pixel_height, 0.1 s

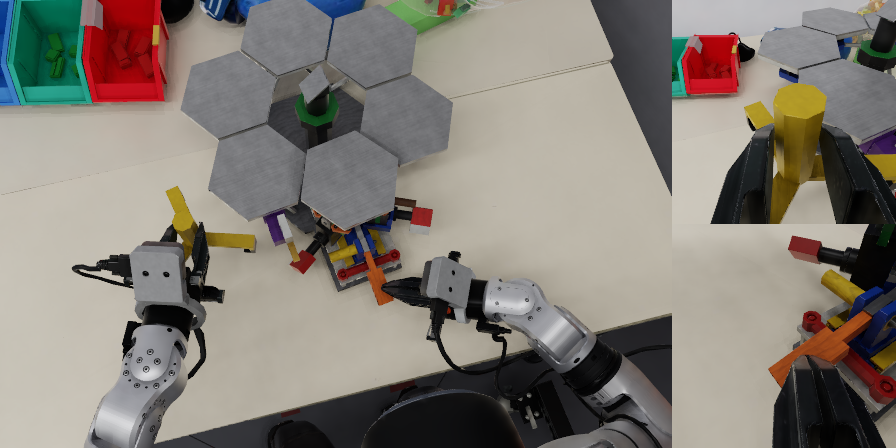R 70 854 191, -91 37 20, 21 0 98, 0. L -165 724 228, 6 28 96, 100 -1 -6, 23. Camera 929, 0 95 31, 100 0 0

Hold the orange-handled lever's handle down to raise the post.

R391290071498500498500 L187238177499502501477
